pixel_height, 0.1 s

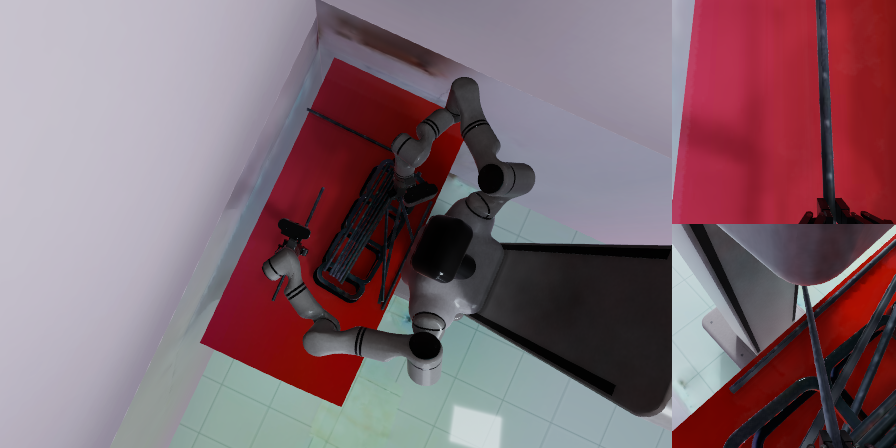R 217 1215 143, 11 96 -27, -93 0 -38, 12. L -135 1259 -20, 5 99 15, 91 2 -40, 11. Camera 1326, 0 100 4, 100 0 0

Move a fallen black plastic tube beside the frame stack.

R400197111500500500488 L298245051500500499489
